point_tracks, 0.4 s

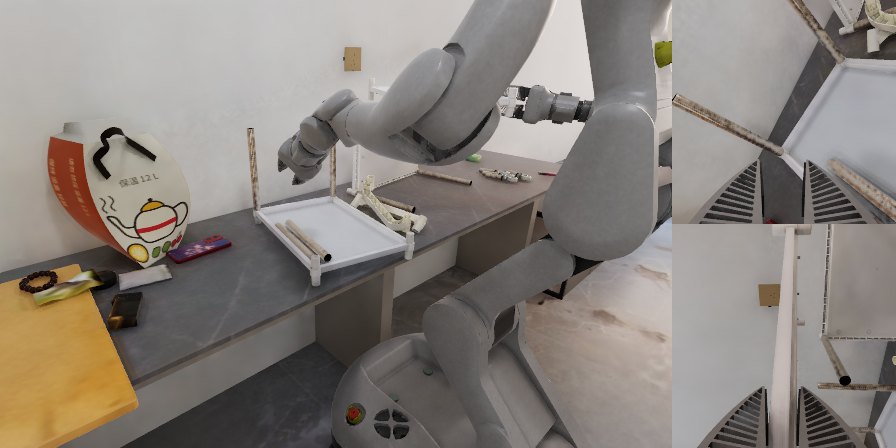R 443 -373 1169, -85 -28 44, -7 90 43, 29. L -124 -131 1045, -32 17 93, 71 69 13, 39. Camera 503, 0 -92 -39
0: (529.6, 103.7, 1.117)
1: (488.1, 89.0, 1.159)
2: (484.2, 106.4, 1.180)
10: (300.1, 159.9, 0.934)
11: (297.3, 182.1, 1.049)
12: (281.0, 166.3, 1.042)

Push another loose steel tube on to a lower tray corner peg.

0: (529.5, 103.8, 1.117)
1: (486.9, 94.3, 1.165)
2: (485.3, 101.4, 1.174)
10: (323.8, 178.6, 0.906)
11: (317.1, 201.1, 1.019)
12: (297.2, 196.4, 1.001)
